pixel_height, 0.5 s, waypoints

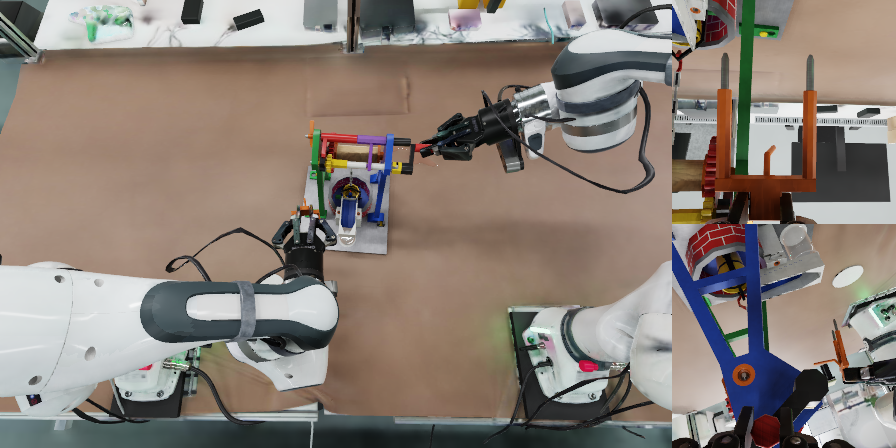R 179 628 388, -88 47 -9, -9 -33 -94, 18. L -87 673 263, -5 29 95, -100 2 -6, 20. Camera 930, -3 94 33, 100 3 0

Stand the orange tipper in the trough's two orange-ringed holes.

R427148302500500500482 L344210235519515499481
